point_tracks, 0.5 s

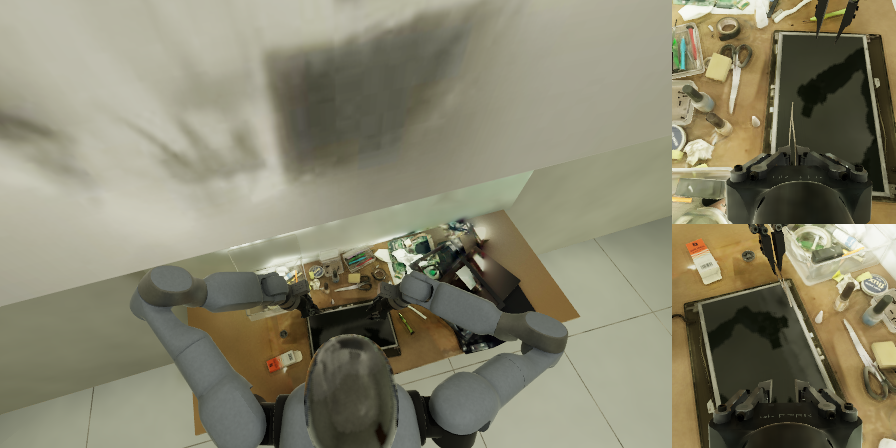R 117 336 1327, -44 47 77, 12 -81 57, 27. L -64 328 1341, 46 42 78, 23 79 -56, 8. Camera 1389, -2 -57 -82
0: (385.3, 305.0, 1.235)
1: (367.1, 320.6, 1.314)
2: (368.0, 308.6, 1.340)
10: (301.7, 303.7, 1.247)
11: (319.6, 314.9, 1.333)
12: (318.1, 308.1, 1.349)

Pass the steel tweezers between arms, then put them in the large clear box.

0: (397.9, 313.2, 1.234)
1: (377.9, 324.0, 1.322)
2: (382.0, 312.7, 1.346)
10: (288.0, 296.5, 1.270)
11: (307.0, 306.3, 1.358)
12: (305.8, 301.5, 1.369)
